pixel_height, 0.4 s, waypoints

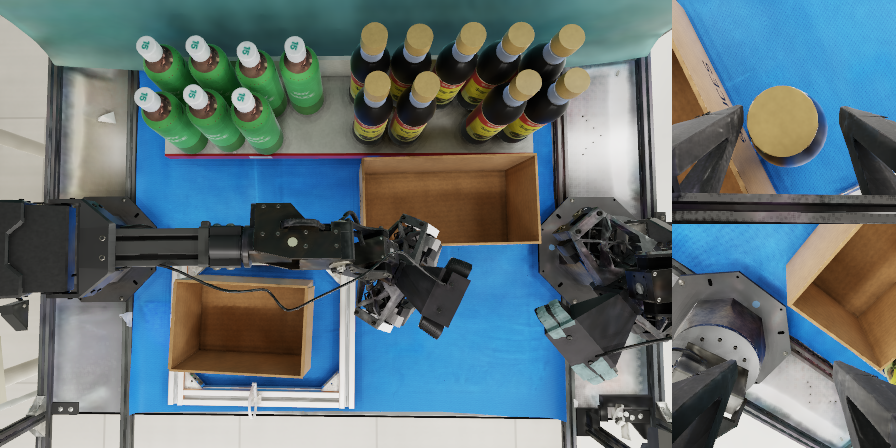R 297 550 -24, -1 100 0, -64 -1 77, 54. L 111 638 -52, 56 79 -27, -44 1 -90, 53. Camera 870, -2 100 6, 100 2 0

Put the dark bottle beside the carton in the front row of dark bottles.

R581268320500500500501 L420285244501500504501
